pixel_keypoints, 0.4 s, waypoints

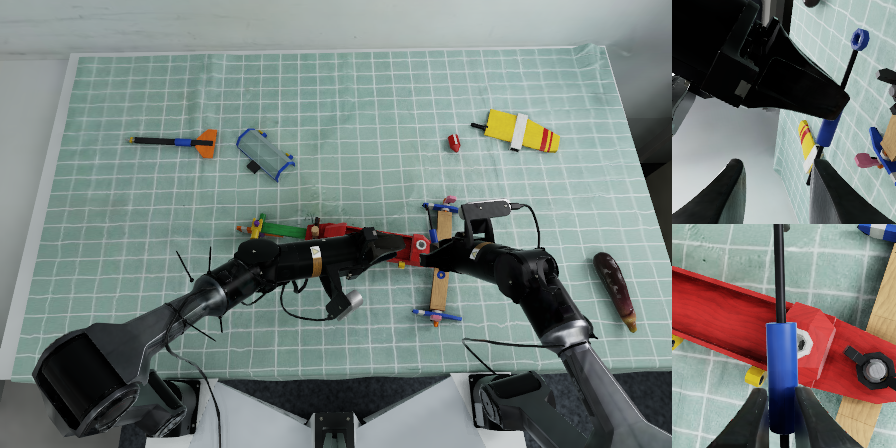R 184 44 803, -30 -8 95, 95 -10 29, 11. L 93 38 738, 92 -12 38, -30 43 85, 26. Camera 928, 0 -36 -93

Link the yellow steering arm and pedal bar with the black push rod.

R642552500597537502607536498 L506527534557521549572513558
